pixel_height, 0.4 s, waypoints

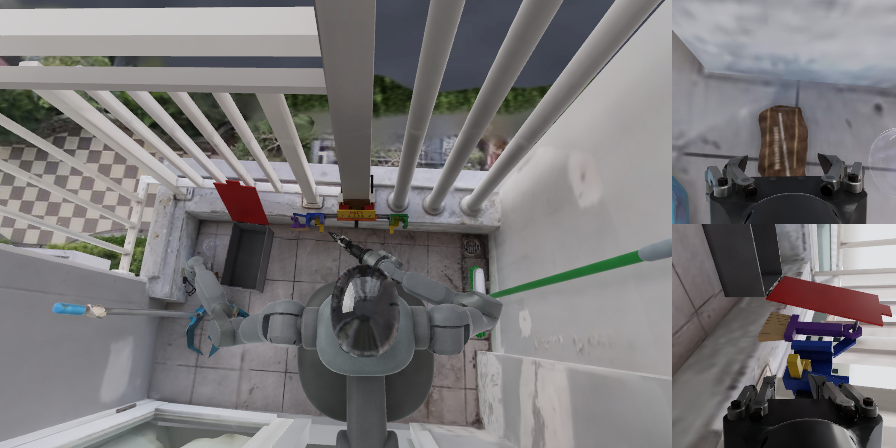R -120 1543 382, -75 33 57, -28 -94 17, 35. L -734 1793 241, -26 97 0, -4 -1 100, 79. Camera 1834, -6 96 27, 100 7 0

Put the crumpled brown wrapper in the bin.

R332235290500500500498 L206280013500501500501
